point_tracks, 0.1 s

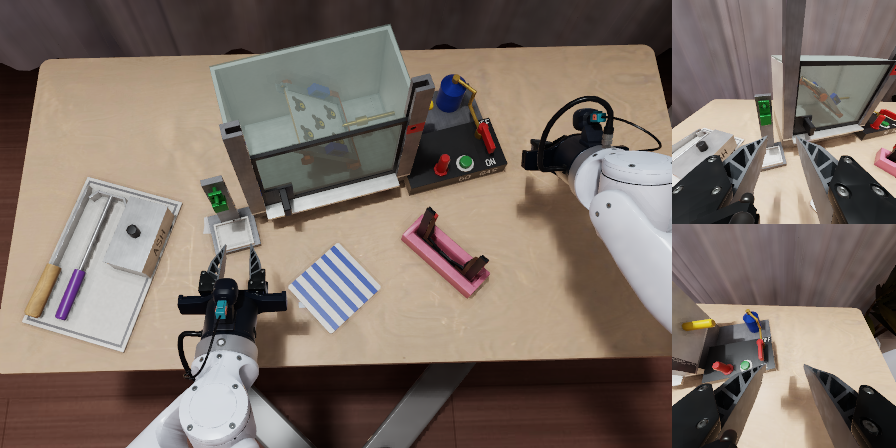R 324 -123 904, -4 -38 92, 100 -5 2, 44. L -139 42 856, -4 -76 65, 100 -4 1, 35. Camera 990, 0 -32 -95
0: (584.5, 165.4, 0.793)
1: (530.1, 143.2, 0.904)
2: (572.4, 141.2, 0.905)
10: (232.7, 326.3, 0.778)
11: (258.1, 252.5, 0.857)
12: (219.7, 254.2, 0.856)

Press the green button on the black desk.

0: (584.9, 162.9, 0.790)
1: (530.1, 140.3, 0.900)
2: (573.0, 138.2, 0.901)
10: (232.7, 326.3, 0.778)
11: (258.3, 252.5, 0.857)
12: (219.3, 254.2, 0.856)
